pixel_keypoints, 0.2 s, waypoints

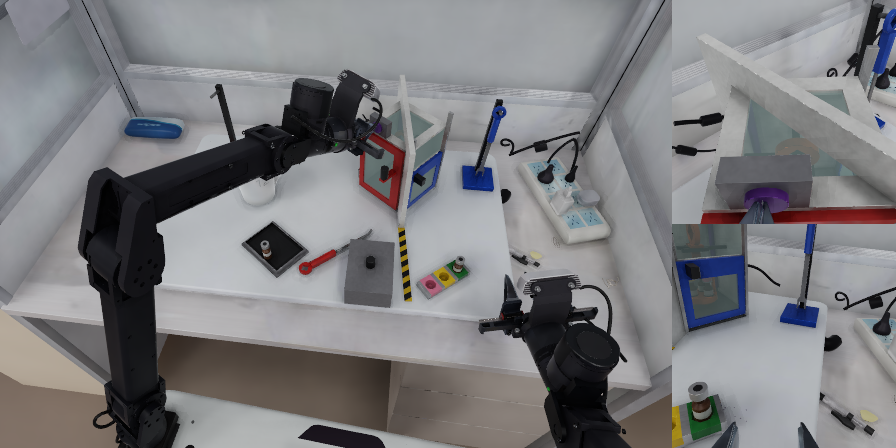R 298 94 704, -7 -68 73, 99 -12 -2, 29. L 64 -176 796, 67 -26 70, 70 55 -46, 0. Camera 710, -2 -62 -78

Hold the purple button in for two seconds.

R705647527654561517680552522
